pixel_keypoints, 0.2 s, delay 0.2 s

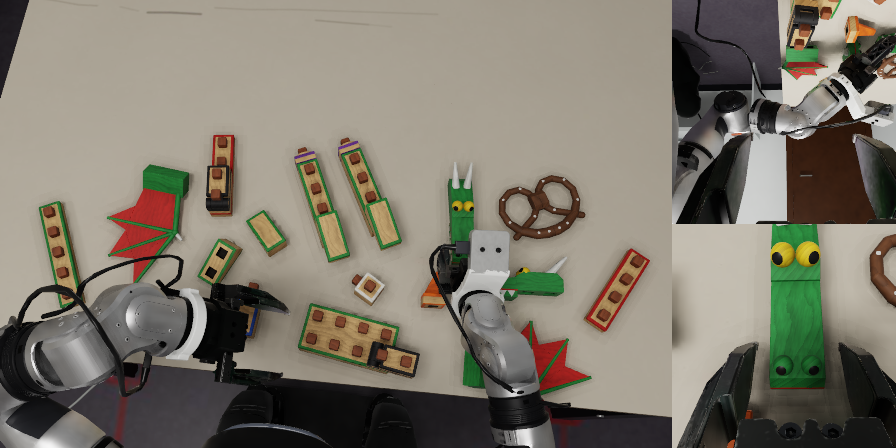R 183 38 920, 3 -54 84, 100 5 0, 50. L -62 123 675, 69 26 67, 10 -96 28, 61. Camera 919, 0 -30 -95

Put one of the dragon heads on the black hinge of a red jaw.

R640620502618538501637539501 L344648500446622499437732501
